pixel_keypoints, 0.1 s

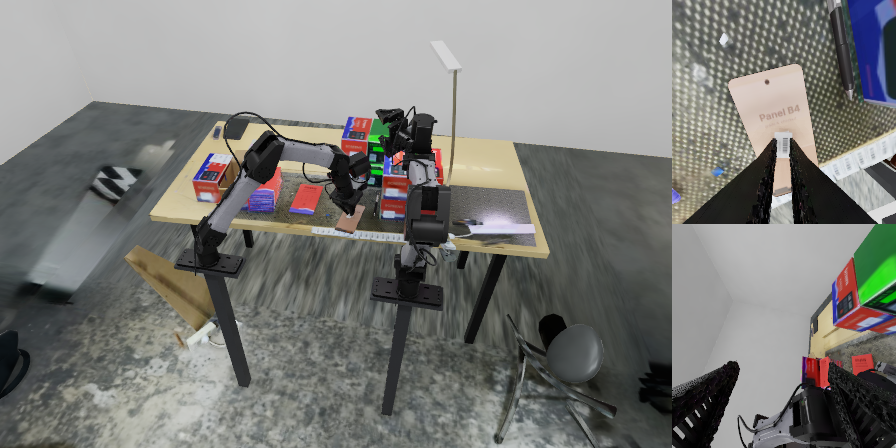R 137 -301 1277, -55 -56 62, 15 67 73, 94. L 50 -42 1484, 20 67 71, 83 28 -49, 15. Camera 976, 0 -75 -66

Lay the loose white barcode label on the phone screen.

R570379500543327497546378503 L509449504517488505512485502
